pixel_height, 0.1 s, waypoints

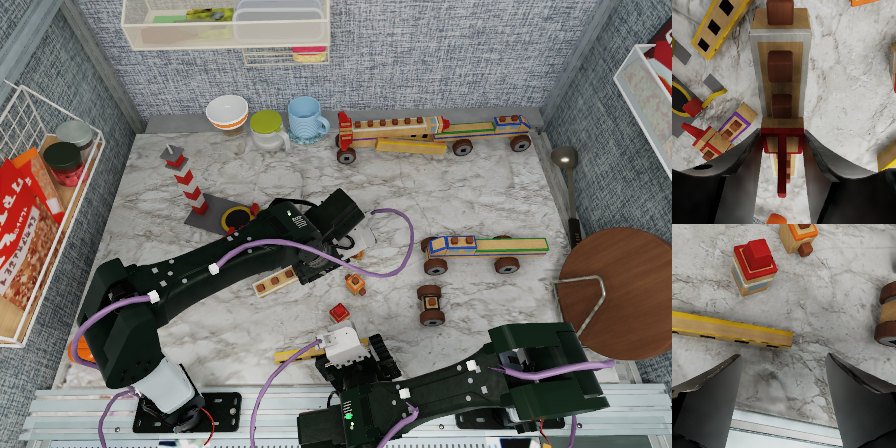R 33 790 212, -7 47 88, 91 -33 25, 69. L -76 733 369, 7 93 37, 42 31 -85, 31. Camera 859, -2 84 54, 100 2 0

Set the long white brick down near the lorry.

R357340071501510540501 L310253157526472476469
